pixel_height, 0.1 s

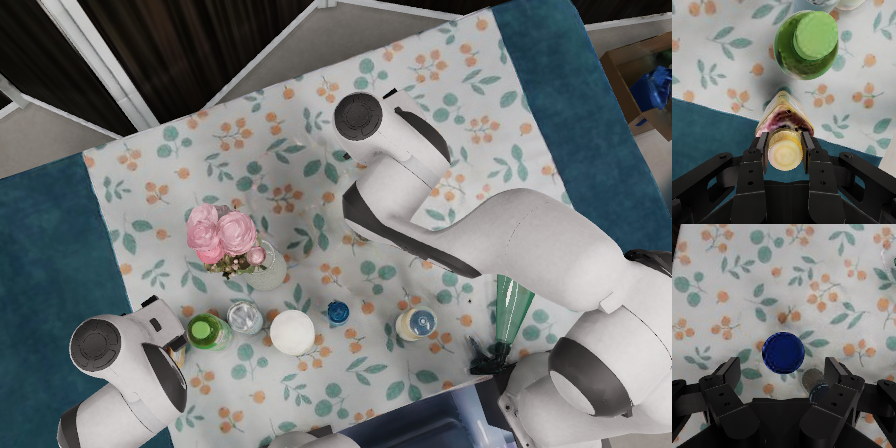R 95 1382 381, 17 98 10, 58 -2 -81, 78. L -305 1392 36, 0 100 0, 59 0 -80, 28. Camera 1591, 1 98 18, 100 -1 0

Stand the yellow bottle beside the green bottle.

R384154209502499500499 L151351199500500500472
